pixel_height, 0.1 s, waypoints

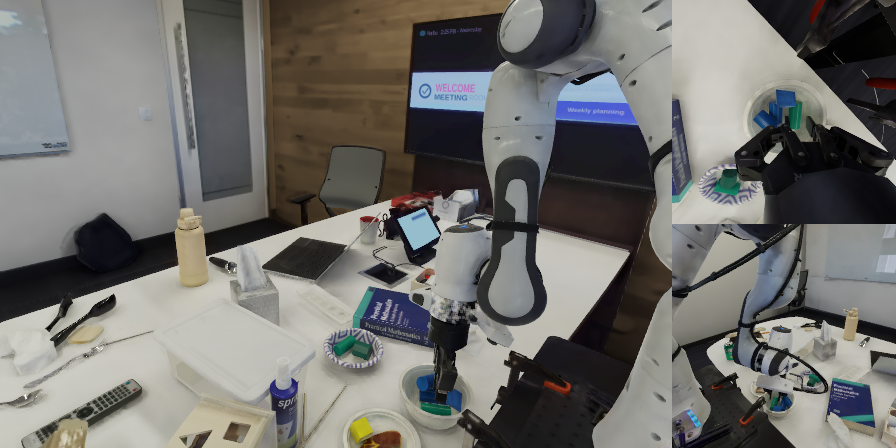R 231 574 601, -3 99 -13, -16 -13 -98, 35. Camera 645, 1 34 94, 100 -3 0

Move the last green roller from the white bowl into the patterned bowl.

R439404041500502500501
